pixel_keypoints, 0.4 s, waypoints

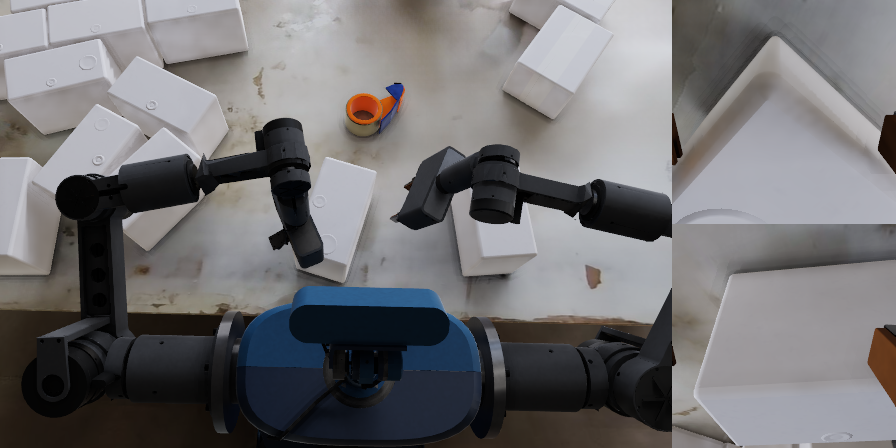R 133 -43 993, -35 18 92, -41 85 -32, 68. L -68 37 988, -1 33 94, -40 -87 30, 68. Camera 1100, 1 -33 -94

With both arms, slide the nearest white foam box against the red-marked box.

R596452499571443499554502497 L457494473452495476470555476
